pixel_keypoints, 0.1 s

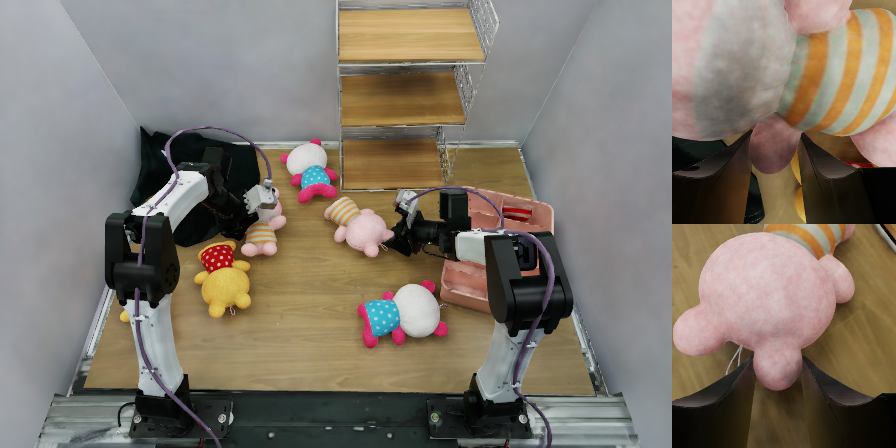R 137 33 994, -81 -9 59, 43 -77 48, 34. L -252 16 1031, 35 40 84, 32 80 -51, 32. Camera 907, -2 -54 -84

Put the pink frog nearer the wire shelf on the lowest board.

R599527500551530502556509498 L376480500406519503403499497
